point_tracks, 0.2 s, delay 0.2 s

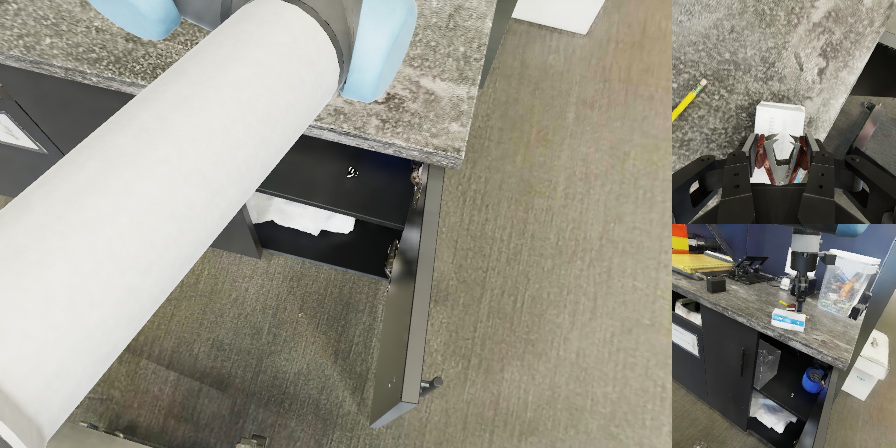R -44 -203 716, 13 30 95, 21 92 -32, 40. Camera 1075, 0 -32 -95
0: (269.8, -45.0, 0.602)
1: (289.2, 8.4, 0.725)
2: (300.2, 55.4, 0.706)

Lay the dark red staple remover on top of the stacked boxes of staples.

0: (261.0, -34.4, 0.619)
1: (283.5, 22.4, 0.739)
2: (290.8, 54.5, 0.726)
